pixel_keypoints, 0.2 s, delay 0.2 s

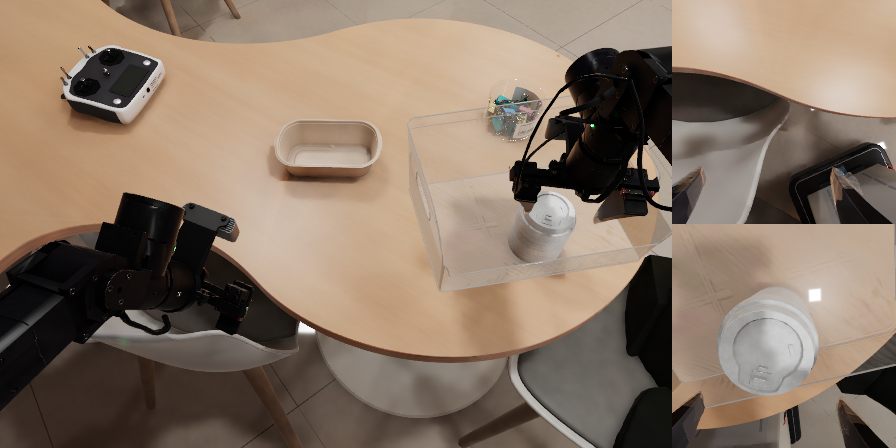R 309 -17 681, 6 49 87, 98 12 -14, 87. L -166 89 673, 24 17 96, 90 34 -28, 87. Camera 699, -5 -56 -83

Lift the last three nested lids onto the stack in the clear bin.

R783416417697491432789507429 L327592500413623499344576501
